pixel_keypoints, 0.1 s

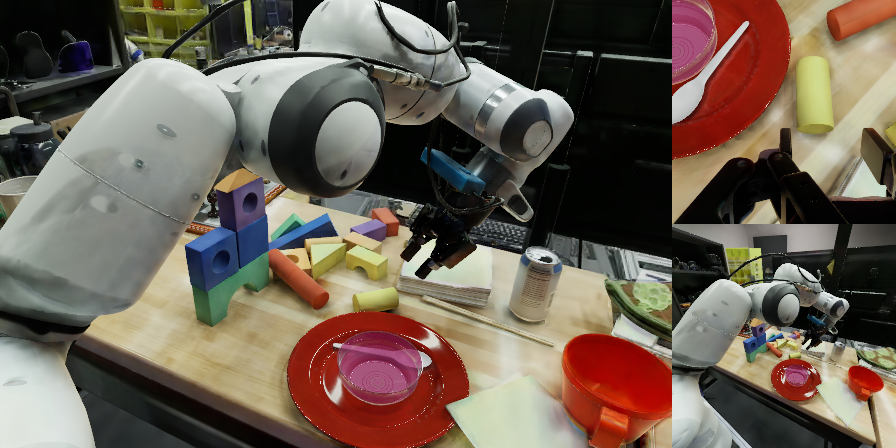R 135 69 795, -63 76 19, -31 -46 83, 54. Camera 522, 2 -88 -48

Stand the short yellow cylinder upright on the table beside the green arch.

R620489503584586500563549506
